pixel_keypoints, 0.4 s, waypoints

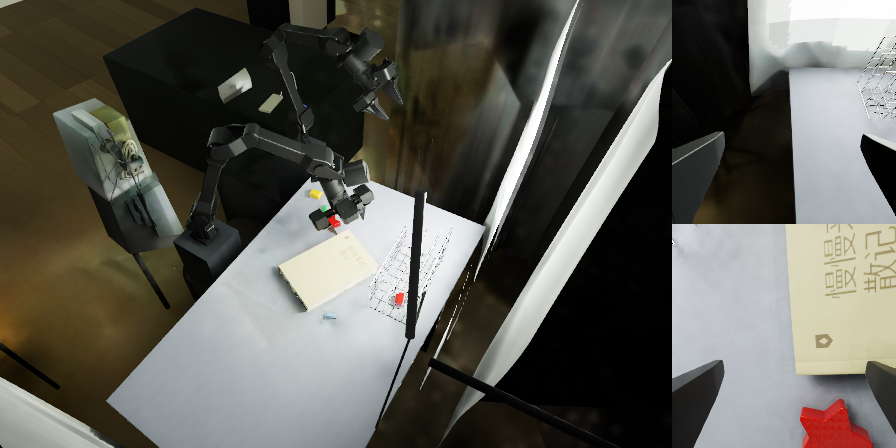R 36 -1 1261, 30 67 68, -86 49 -11, 86. L 164 -336 1257, 66 72 21, -53 65 -54, 86. Camera 1033, 0 -65 -76

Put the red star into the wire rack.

R495445535513484539479492537 L529280500547342500564315500
